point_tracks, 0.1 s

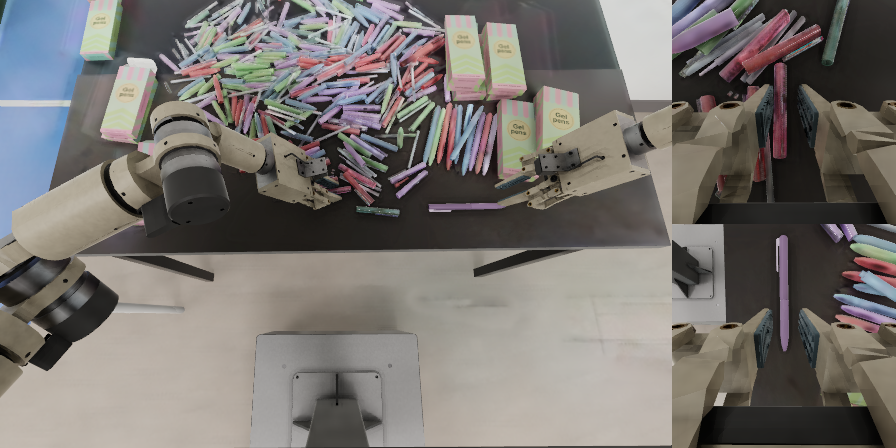R 298 -54 555, -37 26 89, 0 -96 28, 23. L -8 -63 613, 52 14 84, 19 94 -27, 20. Base. Head 0 74. Camera 592, 0 -28 -96
0: (580.1, 163.1, 0.449)
1: (509.3, 204.4, 0.550)
2: (505.6, 181.4, 0.561)
10: (292.0, 174.2, 0.512)
11: (333.8, 200.8, 0.607)
12: (329.9, 181.4, 0.618)
base: (0.000, 0.000, 0.000)
head: (0.001, 1.299)

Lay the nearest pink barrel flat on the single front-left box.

0: (580.2, 163.3, 0.449)
1: (509.4, 204.8, 0.549)
2: (505.6, 181.3, 0.562)
10: (292.1, 174.4, 0.512)
11: (333.8, 200.3, 0.608)
12: (330.1, 182.2, 0.619)
head: (0.000, 1.297)
